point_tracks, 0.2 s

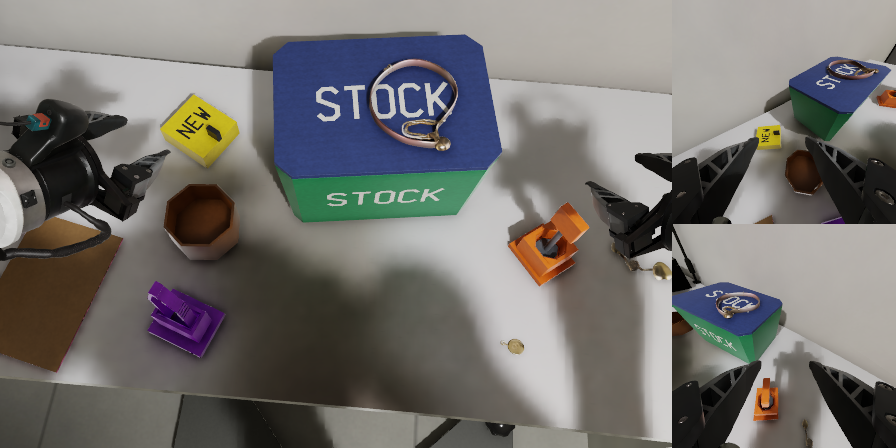R 305 -48 646, -34 -46 82, 87 -48 10, 63. L -219 -90 658, 44 -38 81, 79 60 -15, 60. Camera 787, 0 -40 -92
0: (714.9, 231.8, 0.548)
1: (587.0, 198.0, 0.642)
2: (650.8, 161.5, 0.650)
10: (45.2, 177.2, 0.561)
11: (164.0, 163.5, 0.652)
12: (110.1, 121.5, 0.664)

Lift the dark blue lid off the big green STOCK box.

0: (703.1, 176.2, 0.553)
1: (578.7, 171.5, 0.651)
2: (618.3, 132.7, 0.660)
10: (69.9, 130.6, 0.564)
11: (178.1, 143.8, 0.662)
12: (147.5, 106.5, 0.673)
